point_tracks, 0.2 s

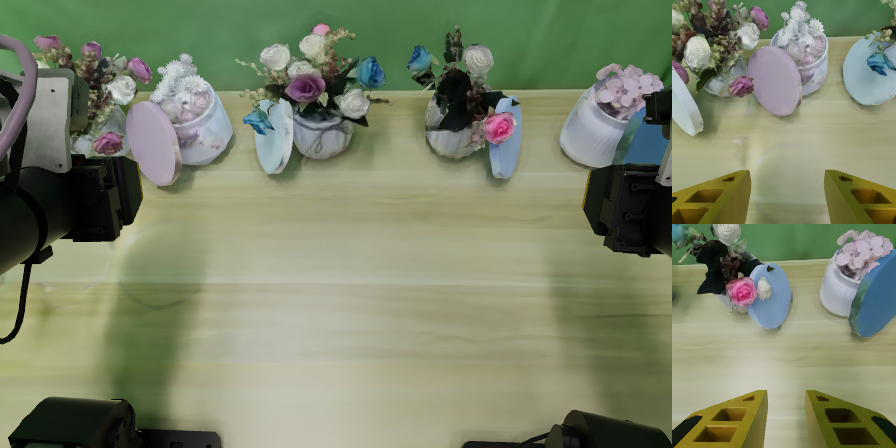R 257 -34 427, 3 -34 94, 100 2 -2, 19. L -227 -44 447, -1 -32 95, 100 -1 1, 40. Camera 575, -1 -47 -88
0: (716.9, 234.0, 0.314)
1: (598.0, 185.5, 0.428)
2: (642.1, 186.3, 0.427)
10: (16.3, 216.3, 0.334)
11: (127.6, 176.9, 0.447)
12: (64.2, 177.3, 0.447)

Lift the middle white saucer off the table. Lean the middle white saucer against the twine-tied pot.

0: (716.8, 233.9, 0.315)
1: (597.7, 185.6, 0.428)
2: (642.2, 186.4, 0.427)
10: (11.9, 216.2, 0.328)
11: (131.1, 174.6, 0.440)
12: (67.3, 173.3, 0.441)
